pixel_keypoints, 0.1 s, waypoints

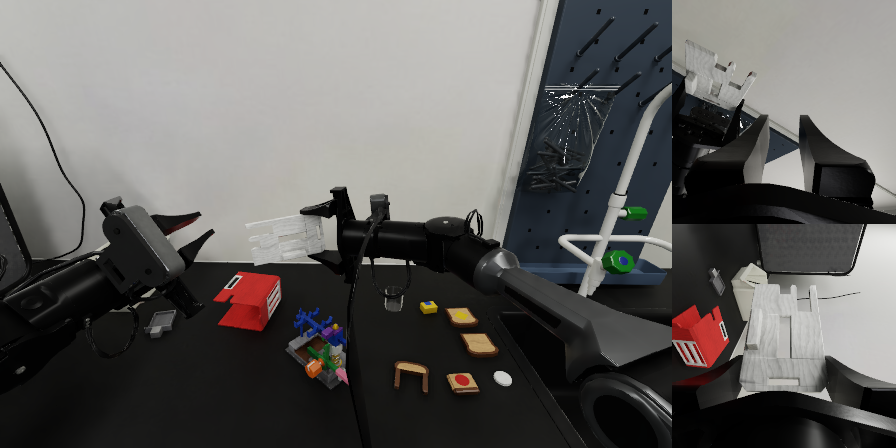R -40 15 549, -88 -5 48, -14 -93 -34, 74. L -188 5 436, 47 -43 77, -57 -82 -11, 23. Camera 531, 0 -92 -39

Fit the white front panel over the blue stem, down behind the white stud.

R542520500479533487474492514 L233606467310519512336552502
